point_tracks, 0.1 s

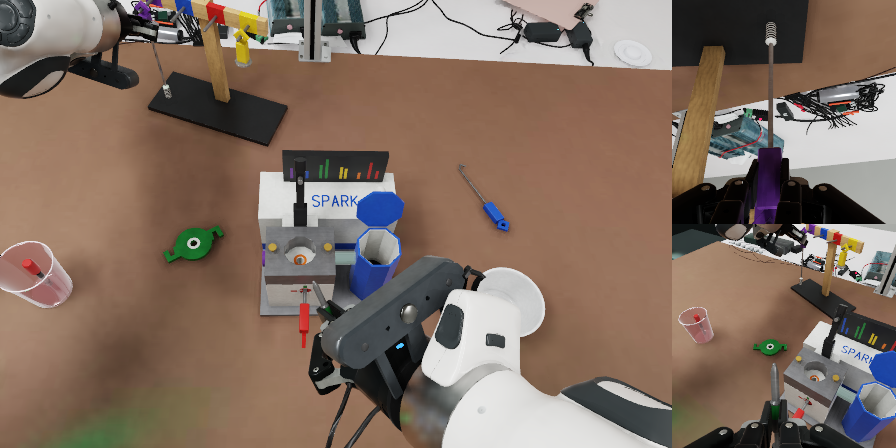R -6 100 528, -49 -21 85, 80 -50 34, 10. L -356 -374 902, 17 -32 93, -94 -32 6, 21. Camera 848, 7 -49 -87
0: (395.3, 365.1, 0.426)
1: (319.8, 322.8, 0.523)
2: (341.6, 307.7, 0.533)
10: (107.4, 20.9, 0.791)
11: (136.9, 22.1, 0.904)
12: (156.7, 28.5, 0.901)

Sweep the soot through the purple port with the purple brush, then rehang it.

0: (395.4, 365.1, 0.426)
1: (323.5, 320.3, 0.525)
2: (338.1, 310.1, 0.532)
10: (110.4, 19.8, 0.798)
11: (144.5, 22.4, 0.910)
12: (154.2, 25.7, 0.908)
